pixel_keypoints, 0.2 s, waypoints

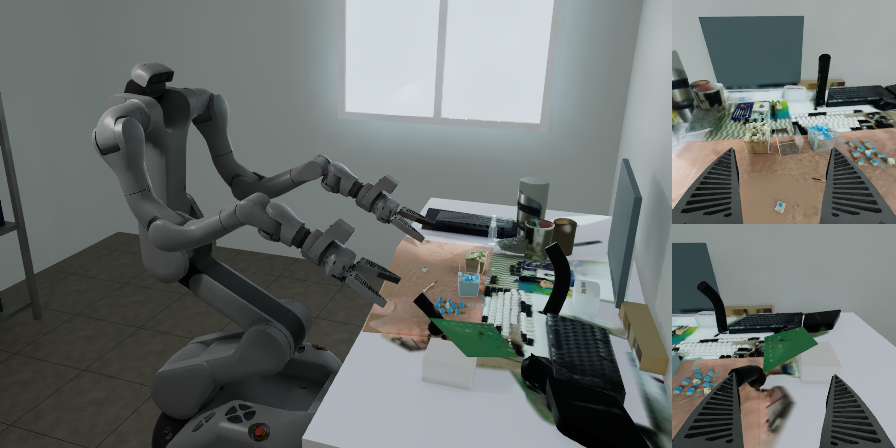R 131 163 1497, 85 51 -13, -34 33 -88, 119. L 279 22 1894, 84 52 -16, -36 33 -87, 119. Base. Camera 809, 0 -94 -34

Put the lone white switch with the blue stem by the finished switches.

R512561500560583498545617502 L556481500 B509496500
